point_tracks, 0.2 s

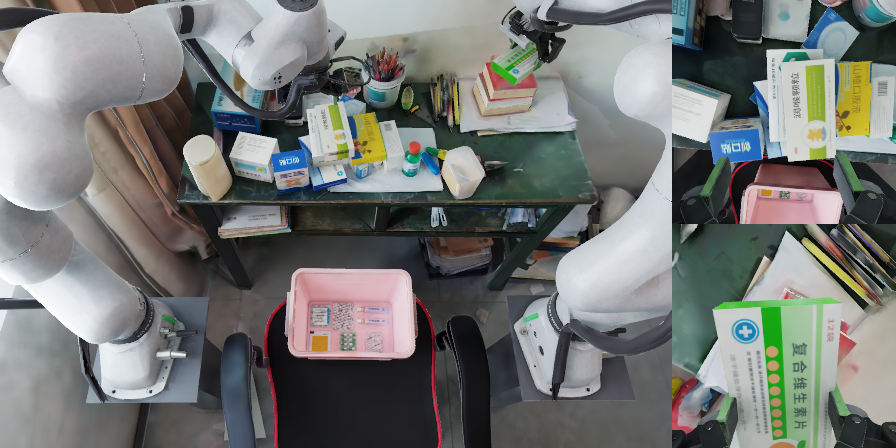R 478 -421 1195, 0 45 90, -63 -69 35, 75. L -49 -270 1062, 3 25 97, 99 -15 1, 90. Camera 1083, -1 -44 -90
0: (542.6, 19.0, 1.088)
1: (538.6, 69.2, 1.179)
2: (509.9, 47.9, 1.212)
10: (309.7, 74.7, 0.946)
11: (338.3, 100.9, 1.063)
12: (290.1, 108.1, 1.062)

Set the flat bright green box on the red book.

0: (542.6, 18.9, 1.088)
1: (532.3, 64.5, 1.186)
2: (515.8, 52.3, 1.205)
10: (328.4, 84.1, 0.981)
11: (352.0, 108.7, 1.099)
12: (305.2, 115.6, 1.094)
